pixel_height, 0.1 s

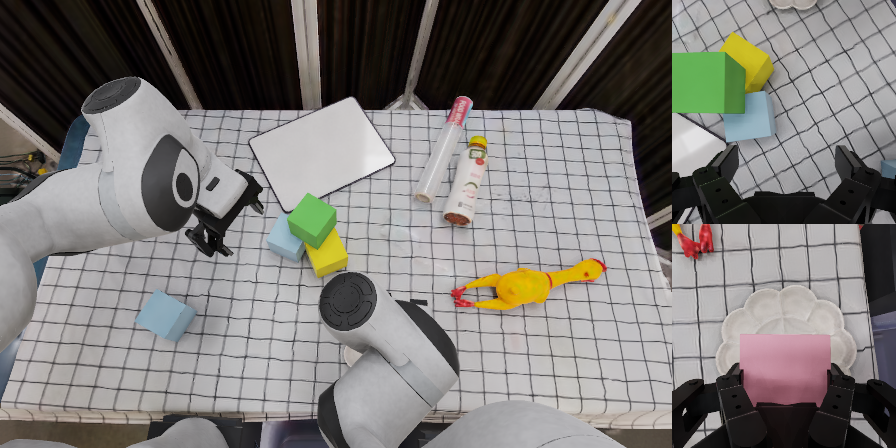R 102 758 75, 26 96 -4, -13 0 -99, 59. L -160 663 254, 25 96 -12, -53 4 -84, 85. Camera 839, 1 93 37, 100 -1 0

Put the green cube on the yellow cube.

R392342074500501499460 L266220176496500502501
